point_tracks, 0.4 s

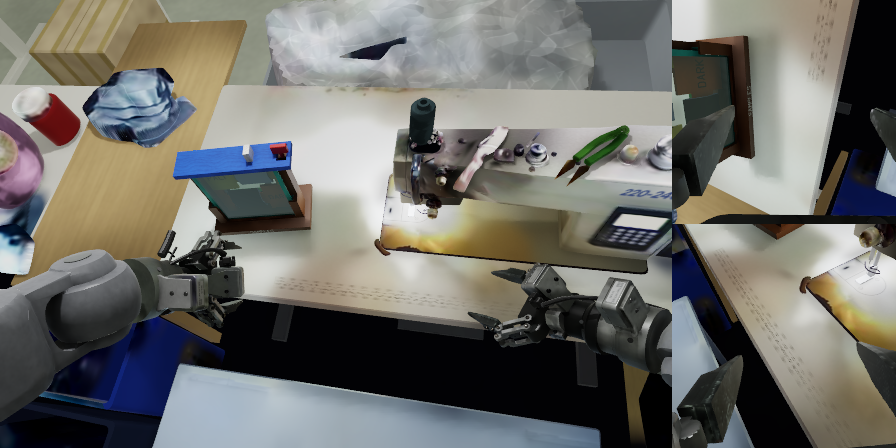R 235 111 715, -54 -9 84, 57 -77 29, 78. L -163 85 758, 34 1 94, 3 100 -2, 87. Camera 870, -16 -44 -88
0: (555.6, 313.0, 0.615)
1: (469.1, 319.8, 0.701)
2: (498.4, 269.3, 0.730)
10: (194.1, 282.5, 0.645)
11: (240.3, 306.5, 0.757)
12: (238.7, 242.6, 0.759)

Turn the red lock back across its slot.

done
